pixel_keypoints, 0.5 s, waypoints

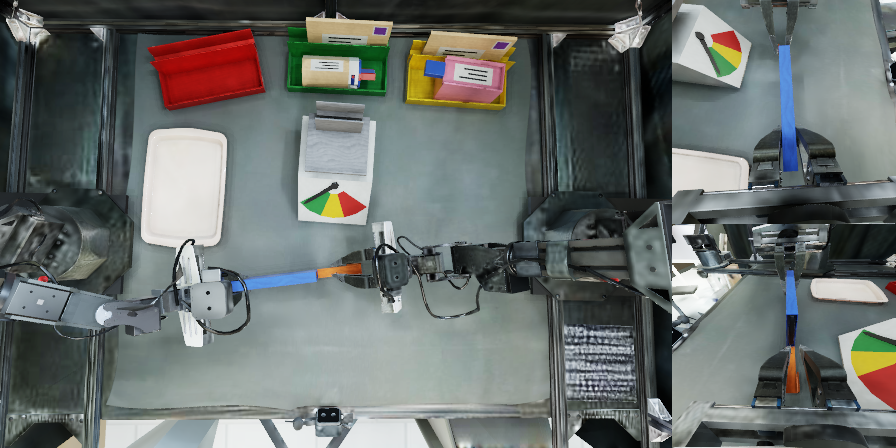R 2 81 655, -92 13 36, -12 -99 5, 9. L -162 105 637, 63 -1 78, 11 99 -7, 17. Camera 705, 2 -7 -100

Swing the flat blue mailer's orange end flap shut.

R574558446514584491511544493 L342608499409598501408581499
